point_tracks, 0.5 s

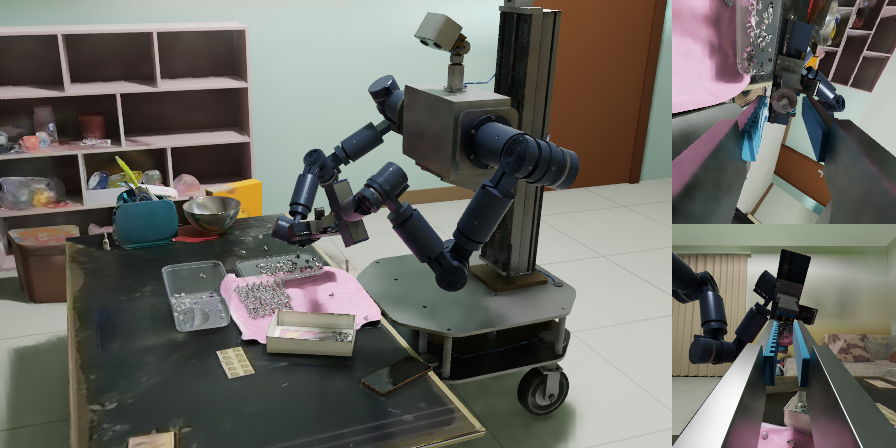R -17 -6 1884, 27 -16 -95, -95 11 -29, 12. L -7 -7 1857, -27 15 95, -34 -94 5, 27. Camera 848, 0 -94 -34
0: (318.6, 228.6, 1.998)
1: (335.3, 221.2, 1.888)
2: (324.0, 222.5, 1.879)
10: (346.2, 213.7, 1.743)
11: (330.4, 212.8, 1.858)
12: (336.5, 229.6, 1.856)

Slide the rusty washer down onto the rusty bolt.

0: (318.6, 228.6, 1.998)
1: (333.2, 221.5, 1.887)
2: (326.1, 222.3, 1.881)
10: (348.0, 207.5, 1.721)
11: (331.9, 207.3, 1.836)
12: (337.9, 223.9, 1.834)
